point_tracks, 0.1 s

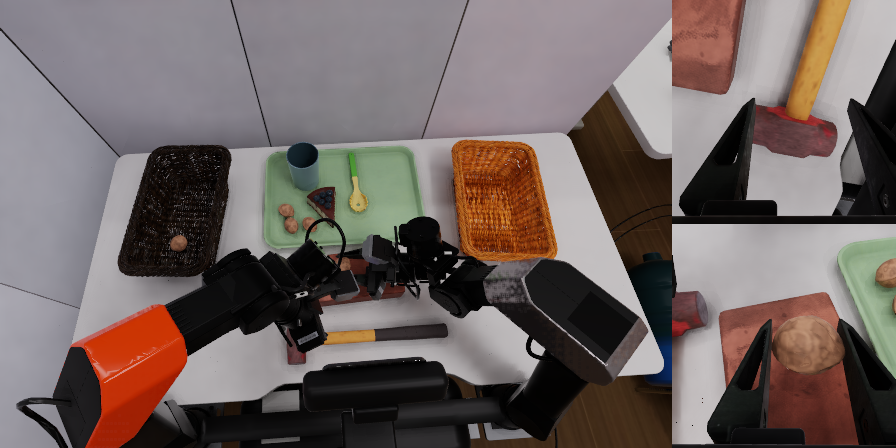R 12 86 706, -95 2 31, 12 -90 42, 37. L -38 178 648, 33 40 86, 34 79 -50, 54. Camera 766, 0 -42 -91
0: (403.1, 268.7, 0.669)
1: (340.4, 281.1, 0.694)
2: (343.7, 253.8, 0.718)
10: (285.5, 308.8, 0.545)
11: (321.7, 340.9, 0.630)
12: (309.1, 303.2, 0.666)

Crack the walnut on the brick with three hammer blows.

0: (403.7, 270.5, 0.681)
1: (343.3, 274.0, 0.715)
2: (344.4, 264.5, 0.723)
10: (288.9, 318.8, 0.555)
11: (319.5, 350.1, 0.642)
12: (311.4, 310.7, 0.677)
